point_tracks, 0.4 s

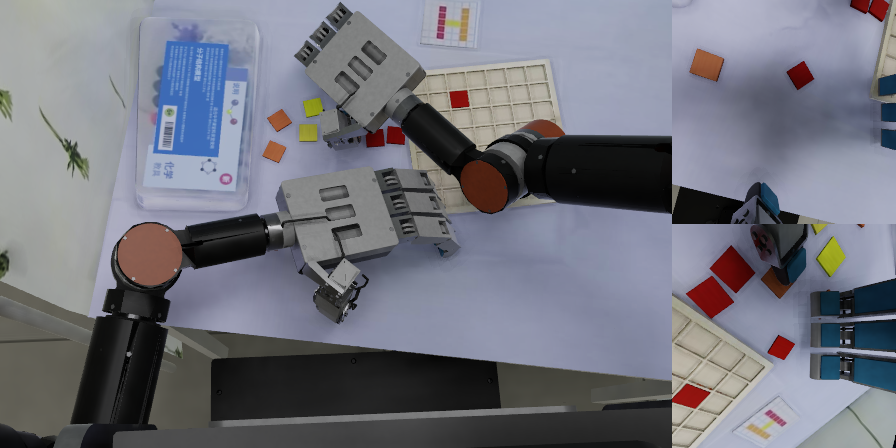R 12 -178 986, 23 10 97, 20 97 -14, 18, tips -100 -69 134, -90 -98 126, -65 -114 123, -39 -129 119. L 31 68 890, -15 40 90, 66 -64 39, 141, tips -105 37 147, -155 201 129, -125 218 128, -93 232 128. Camera 907, 0 -28 -96
0: (323.6, 73.5, 0.870)
1: (341.6, 87.1, 0.989)
2: (346.8, 112.0, 0.983)
3: (-0.100, -0.069, 0.134)
4: (-0.090, -0.098, 0.126)
5: (-0.065, -0.114, 0.123)
6: (-0.039, -0.129, 0.119)
10: (378.6, 241.3, 0.781)
11: (398.5, 236.0, 0.921)
12: (318.2, 320.4, 0.858)
13: (-0.105, 0.037, 0.147)
14: (-0.155, 0.201, 0.129)
15: (-0.125, 0.218, 0.128)
16: (-0.093, 0.232, 0.128)

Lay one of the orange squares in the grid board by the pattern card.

0: (335.8, 71.6, 0.871)
1: (352.2, 84.5, 0.990)
2: (357.7, 111.2, 0.984)
4: (-0.090, -0.097, 0.126)
5: (-0.065, -0.113, 0.123)
10: (378.6, 241.1, 0.781)
11: (398.8, 235.7, 0.921)
12: (318.0, 320.7, 0.858)
13: (-0.105, 0.038, 0.147)
14: (-0.154, 0.201, 0.130)
